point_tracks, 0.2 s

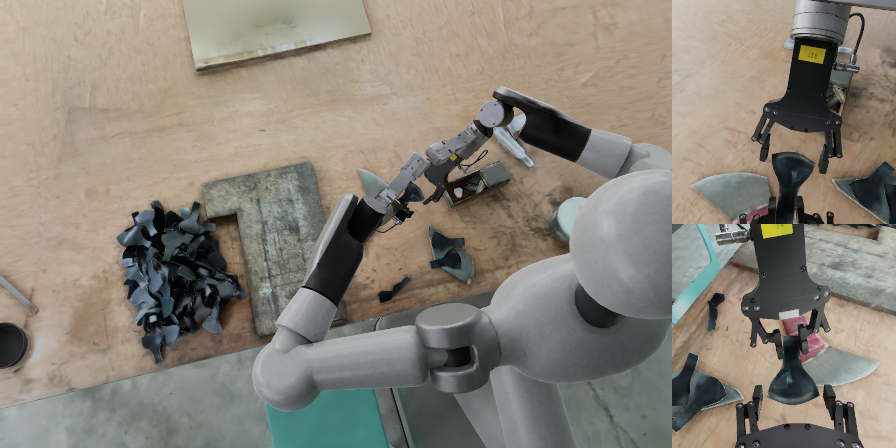R 204 -88 1370, -61 61 50, -58 -78 24, 69. L 154 -53 1354, 39 -18 90, 74 64 -20, 22. Camera 1379, 0 -29 -96
0: (454.0, 155.5, 1.310)
1: (430.2, 202.1, 1.360)
2: (407.9, 174.7, 1.381)
10: (383.6, 210.0, 1.246)
11: (405.7, 207.8, 1.350)
12: (392.7, 196.9, 1.359)

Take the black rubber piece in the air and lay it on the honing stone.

0: (453.2, 155.8, 1.311)
1: (424.5, 196.1, 1.365)
2: (412.5, 181.5, 1.376)
10: (383.5, 210.1, 1.246)
11: (402.3, 204.9, 1.353)
12: (396.1, 199.7, 1.356)
